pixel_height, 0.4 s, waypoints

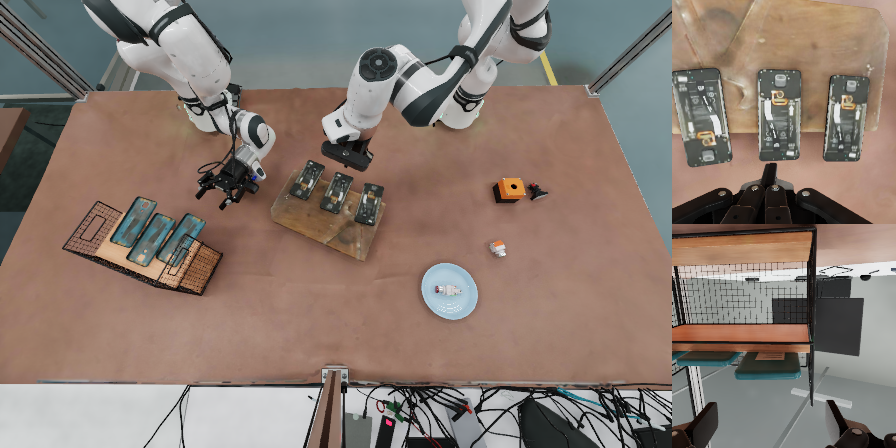R -424 764 357, -43 -12 -90, 90 0 -43, 89. L 22 696 458, -15 99 6, -91 -16 38, 0. Camera 934, -2 94 35, 100 2 0

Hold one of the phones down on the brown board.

R207203173500500500500 L347163238500500500499
